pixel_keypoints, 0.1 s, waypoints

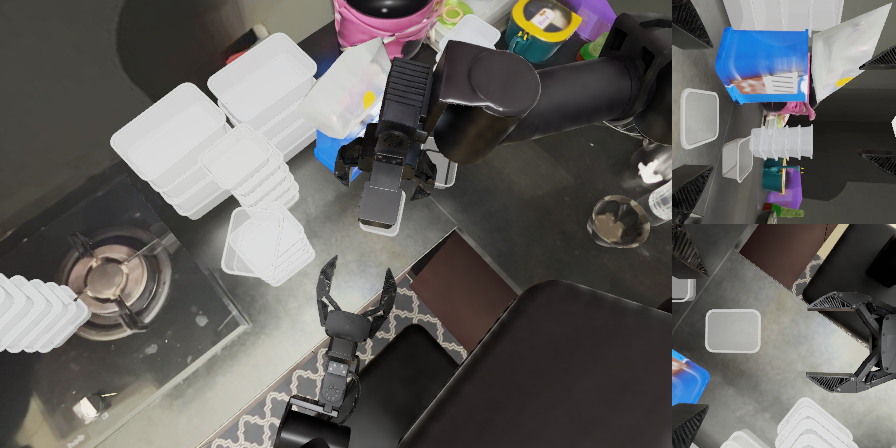R 75 -57 730, 0 32 95, -97 -21 7, 102. L 54 66 840, 24 -92 31, 97 23 -8, 97. Camera 891, 0 -32 -95

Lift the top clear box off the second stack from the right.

R525416462556476468487452469 L514641498558561499496540500
